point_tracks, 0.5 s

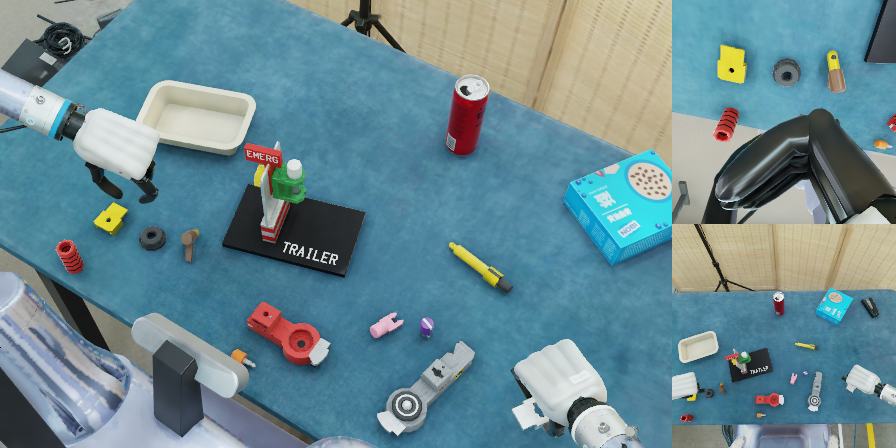R 266 243 1090, -23 63 74, -40 -76 51, 36, tips -24 92 116, -43 119 139, -31 76 72, -48 78 65, -63 79 55. L -303 -40 1231, -7 79 61, 96 21 -16, 28, tips 9 94 114, 31 117 139, 28 79 84, 44 75 72, 59 76 62. Camera 1135, 0 -55 -83
0: (580.6, 363.5, 1.001)
1: (550.6, 428.4, 1.076)
2: (528.1, 391.1, 1.105)
3: (-0.024, 0.092, 0.116)
4: (-0.043, 0.119, 0.139)
5: (-0.031, 0.076, 0.072)
6: (-0.048, 0.078, 0.065)
7: (-0.063, 0.079, 0.055)
10: (123.5, 127.1, 1.157)
11: (145.7, 200.2, 1.227)
12: (115.6, 193.5, 1.235)
13: (0.009, 0.094, 0.114)
14: (0.031, 0.117, 0.139)
15: (0.028, 0.079, 0.084)
16: (0.044, 0.075, 0.072)
17: (0.059, 0.076, 0.062)

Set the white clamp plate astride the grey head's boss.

0: (487.6, 309.7, 1.033)
1: (464.0, 368.7, 1.115)
2: (453.3, 358.3, 1.123)
4: (-0.043, 0.120, 0.139)
10: (123.6, 127.2, 1.157)
11: (147.9, 200.7, 1.227)
12: (113.7, 193.1, 1.235)
14: (0.031, 0.116, 0.139)
